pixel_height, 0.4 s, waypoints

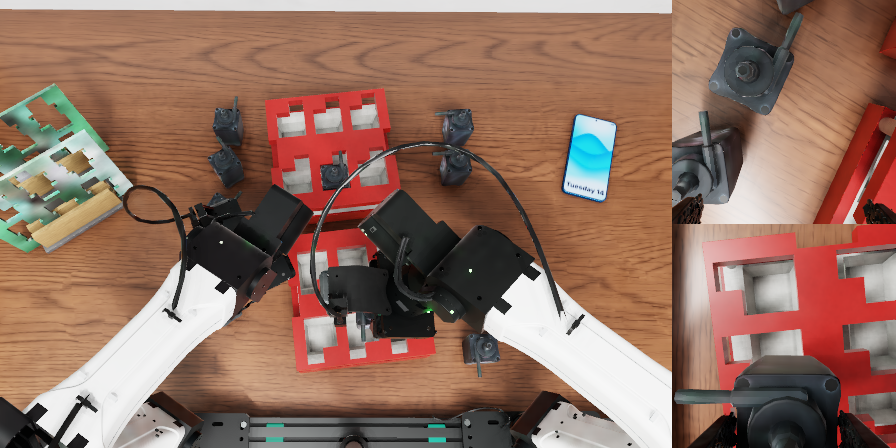R 53 719 130, -35 94 -1, -4 -1 100, 42. L -125 775 194, -15 96 25, 89 2 45, 63. Camera 903, 0 95 32, 100 0 0

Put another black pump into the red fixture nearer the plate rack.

R370318156500490504458 L218294133507485503501
